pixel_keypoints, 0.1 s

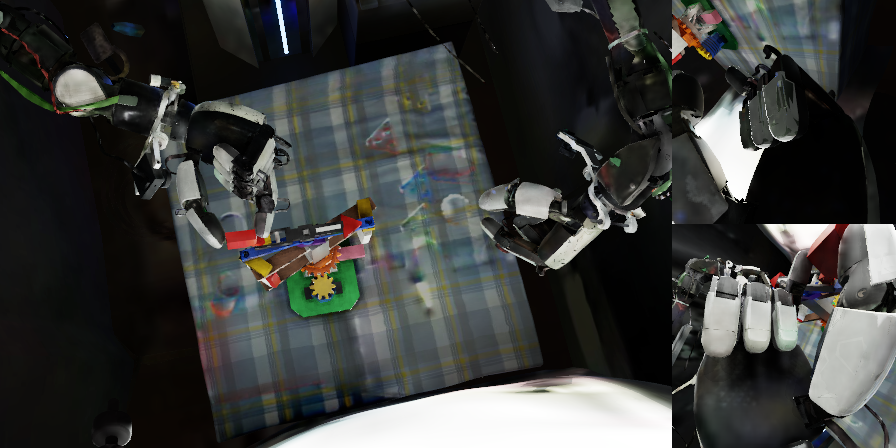R -109 8 838, 16 96 24, -96 20 -18, 32, tips 39 103 72, 40 45 78, 22 77 8, 37 76 -6, 51 75 -20. L 204 -13 980, -98 18 7, 17 65 74, 24, tips 45 -94 67, 42 -43 69, 27 -70 9, 41 -69 -5, 55 -66 -17. Camera 1104, 0 -20 -98

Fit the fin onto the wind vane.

R387357503423505503392516508t500501500i500500500 L741462500652504502651468498t500500500i500500500
